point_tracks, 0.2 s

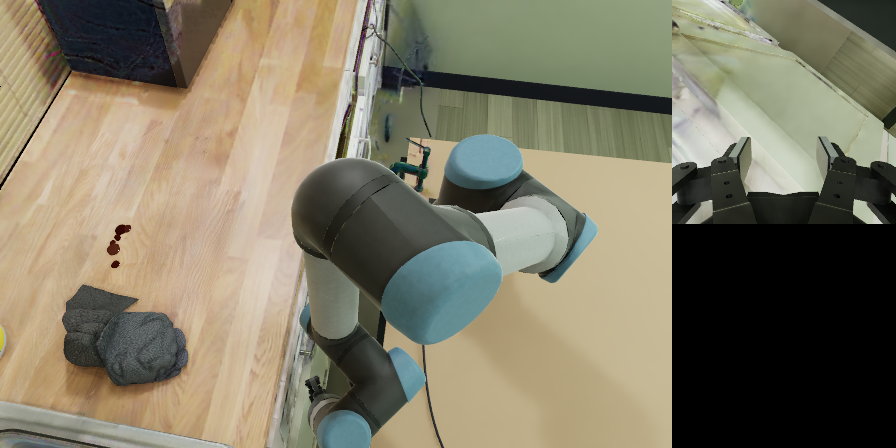R -30 351 1153, -15 12 98, 41 91 -5, 50. Camera 959, 0 -56 -83
0: (329.4, 416.5, 1.035)
1: (313.4, 387.9, 1.154)
2: (328.2, 421.2, 1.151)

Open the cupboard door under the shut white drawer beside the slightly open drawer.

0: (326.1, 416.4, 1.050)
1: (311.5, 388.8, 1.170)
2: (325.1, 422.6, 1.164)
